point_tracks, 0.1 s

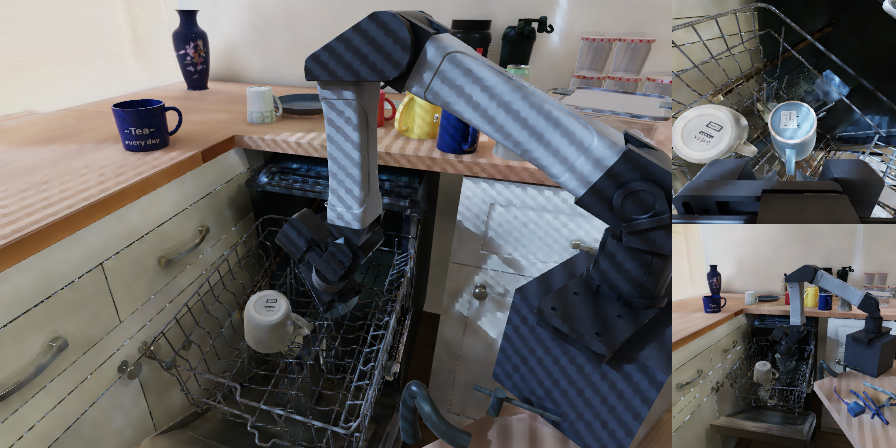R 3 151 757, -8 27 96, 87 -45 20, 29. Camera 261, 0 -88 -47
0: (343.6, 297.8, 0.642)
1: (325.9, 310.5, 0.752)
2: (348.7, 297.6, 0.762)

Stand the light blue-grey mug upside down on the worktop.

0: (348.1, 302.9, 0.659)
1: (330.2, 317.2, 0.767)
2: (352.0, 304.2, 0.779)
